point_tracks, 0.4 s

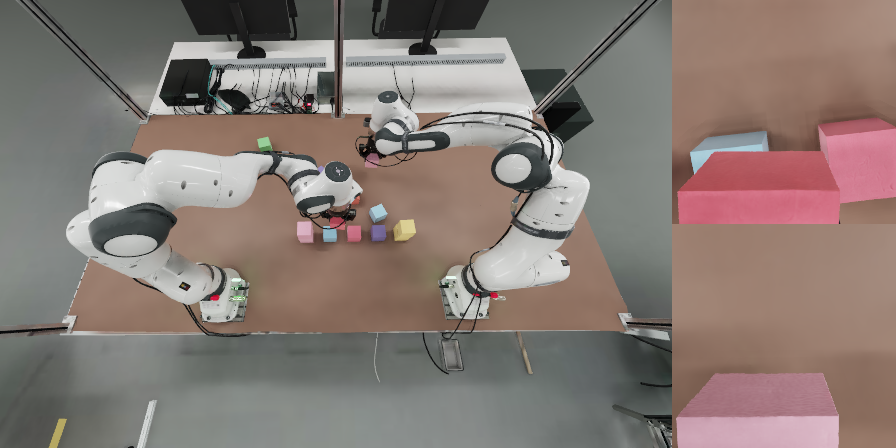R 175 -313 1088, -2 35 94, 100 7 -1, 54. L 9 -15 925, 1 36 93, 99 10 -5, 55. Camera 1031, 0 -36 -93
0: (376.5, 142.9, 0.976)
1: (364.3, 159.3, 1.089)
2: (379.5, 160.3, 1.088)
10: (338.0, 208.0, 0.813)
11: (347.1, 221.3, 0.923)
12: (329.0, 219.5, 0.927)

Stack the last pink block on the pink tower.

0: (377.0, 142.3, 0.972)
1: (369.2, 159.4, 1.085)
2: (376.5, 159.8, 1.084)
10: (356.6, 215.0, 0.843)
11: (358.4, 226.0, 0.955)
12: (350.2, 226.1, 0.955)
